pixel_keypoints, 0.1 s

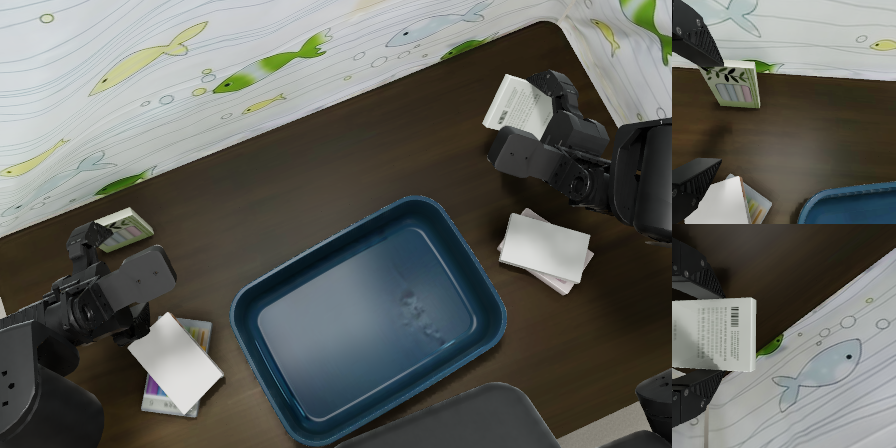R 267 -166 994, -18 -49 85, 33 -85 -41, 77. L -284 61 924, -6 -21 98, 39 90 21, 98. Camera 1032, 0 -24 -97

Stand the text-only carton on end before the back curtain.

R717377512661360504698280507 L262616497306648494278518504
